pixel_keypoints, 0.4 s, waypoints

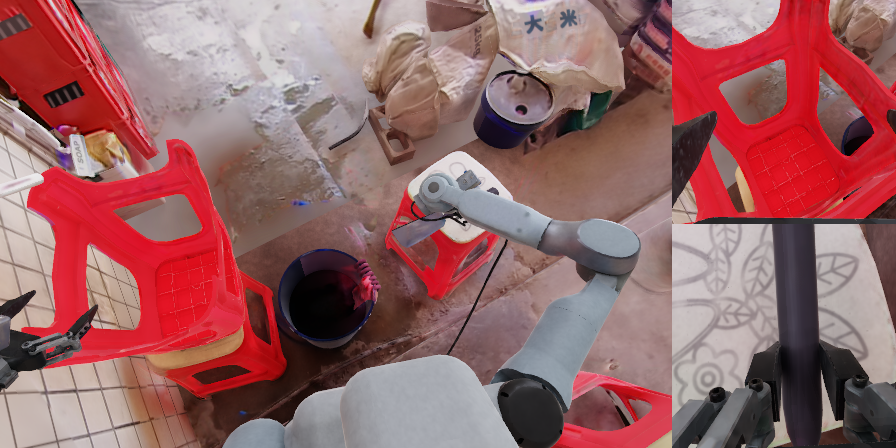R 381 -47 1218, 45 10 89, 46 83 -33, 24. L -415 114 613, 16 -54 83, 98 20 -7, 101. Camera 1637, 0 -36 -93

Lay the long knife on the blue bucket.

R586501467587494472593501480
